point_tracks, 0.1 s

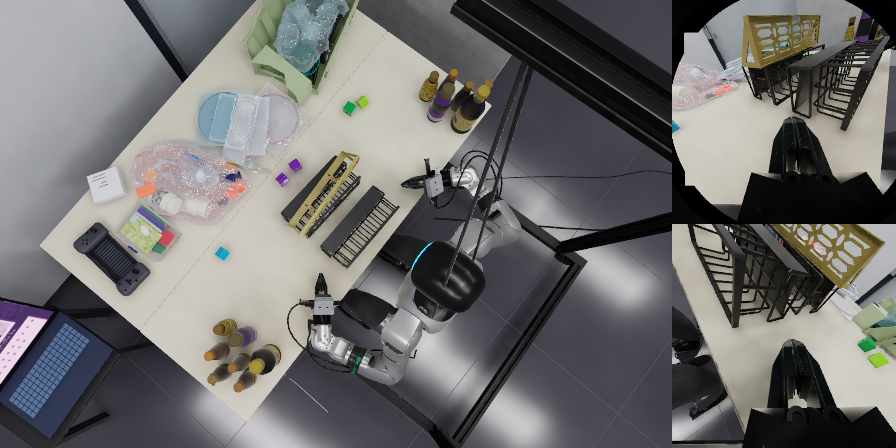R 199 -114 1397, -94 12 31, -22 -93 -31, 0. L -42 148 1351, -3 -95 31, 99 1 13, 0. Camera 1410, 0 -16 -99
0: (447.0, 178.2, 1.360)
1: (405.5, 187.7, 1.400)
2: (404.3, 181.1, 1.394)
10: (321.8, 320.4, 1.314)
11: (324.4, 277.0, 1.353)
12: (317.3, 277.0, 1.350)

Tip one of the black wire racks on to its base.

0: (446.5, 179.1, 1.363)
1: (405.6, 191.8, 1.398)
2: (403.9, 185.4, 1.391)
10: (327.3, 320.5, 1.321)
11: (330.4, 277.0, 1.356)
12: (323.3, 277.0, 1.353)
